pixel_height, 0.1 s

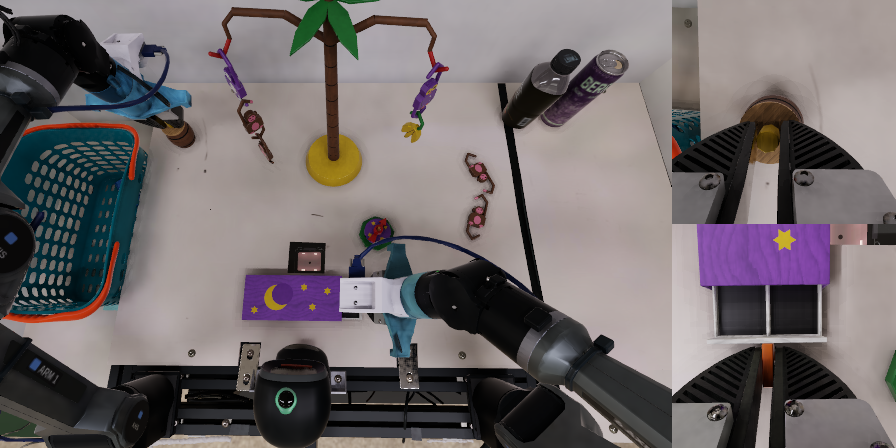R 59 559 23, -32 95 1, 1 0 100, 7. L -332 515 358, -1 97 25, 100 0 3, 14. Camera 583, -1 96 28, 100 1 0

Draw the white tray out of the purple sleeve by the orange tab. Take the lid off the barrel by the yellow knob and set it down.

R396300022499499499496 L168121068500500500498
